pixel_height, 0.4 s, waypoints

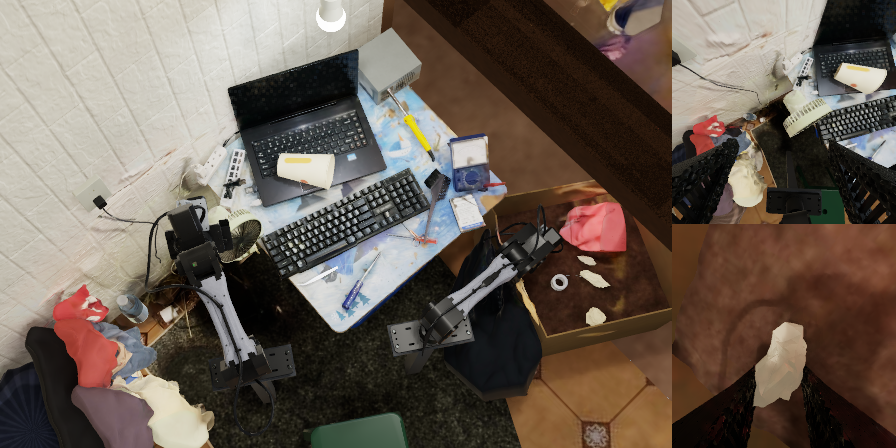R 572 2500 729, 4 95 31, 73 19 -66, 42. L -306 1808 576, -12 85 51, 98 2 20, 93. Camera 2518, 0 95 31, 100 0 0

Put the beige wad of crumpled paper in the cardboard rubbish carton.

R522251025503498500496 L201233710500500500501
